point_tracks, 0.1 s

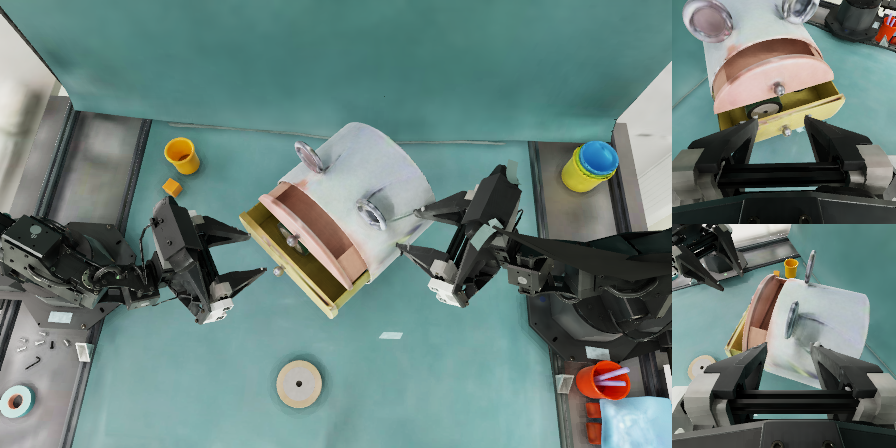R 108 12 622, -74 -19 65, 48 -82 31, 47. L -128 45 672, 76 -14 63, 44 83 -35, 52. Camera 873, 0 -37 -93
0: (503.4, 253.3, 0.544)
1: (405.8, 254.0, 0.611)
2: (426.9, 212.9, 0.632)
10: (165.8, 271.6, 0.597)
11: (257.4, 276.7, 0.660)
12: (238.9, 234.3, 0.685)

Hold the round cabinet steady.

0: (494.3, 255.9, 0.536)
1: (397.8, 249.1, 0.606)
2: (423.1, 210.3, 0.626)
10: (175.2, 280.1, 0.591)
11: (266.5, 275.4, 0.656)
12: (243.1, 235.1, 0.680)
